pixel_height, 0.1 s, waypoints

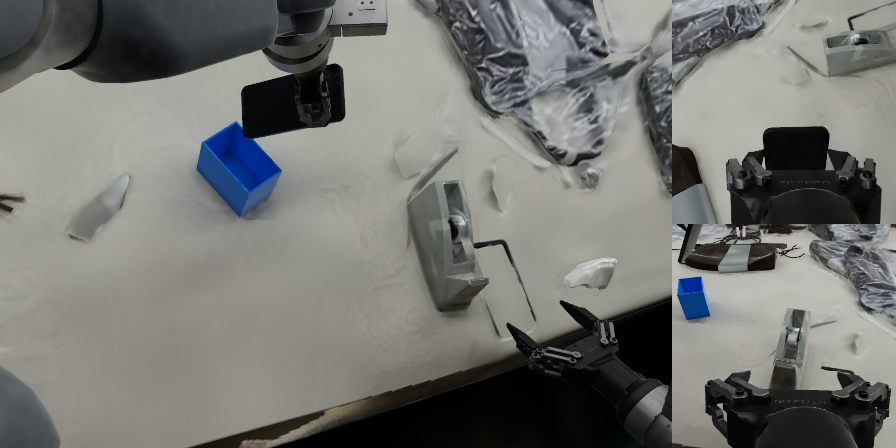R 528 689 228, -31 58 76, 92 -3 39, 102. L 173 598 470, 38 87 32, 13 29 -95, 78. Camera 865, 28 87 41, 95 -31 0

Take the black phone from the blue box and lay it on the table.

L329109262506517507481
